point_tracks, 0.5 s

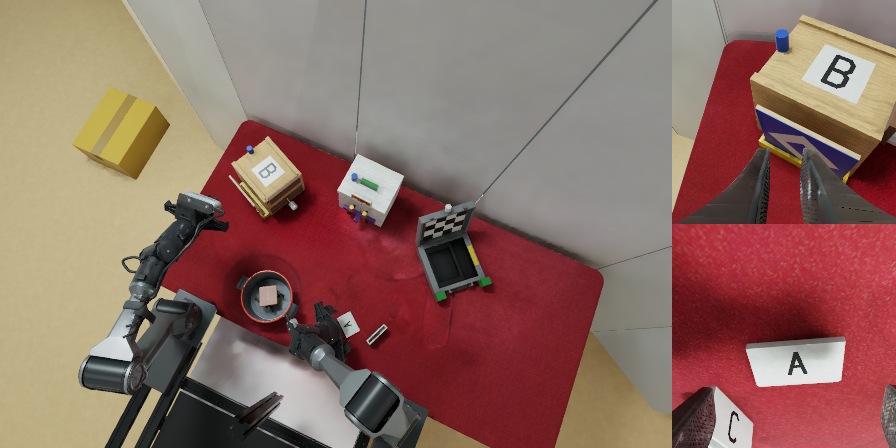R 9 288 1201, 36 8 93, -40 -88 24, 80. L -320 -60 1118, 28 -58 76, 94 32 -10, 14. Camera 1290, -1 -27 -96
0: (322.5, 334.9, 1.089)
1: (346.7, 345.5, 1.189)
2: (332.0, 311.4, 1.213)
10: (186.1, 228.1, 1.027)
11: (217.6, 202.6, 1.117)
12: (205.4, 198.4, 1.120)

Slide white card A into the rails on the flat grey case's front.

0: (324.3, 336.4, 1.093)
1: (349.9, 345.5, 1.192)
2: (332.8, 313.0, 1.217)
10: (186.1, 228.1, 1.027)
11: (217.5, 202.6, 1.117)
12: (205.4, 198.3, 1.120)
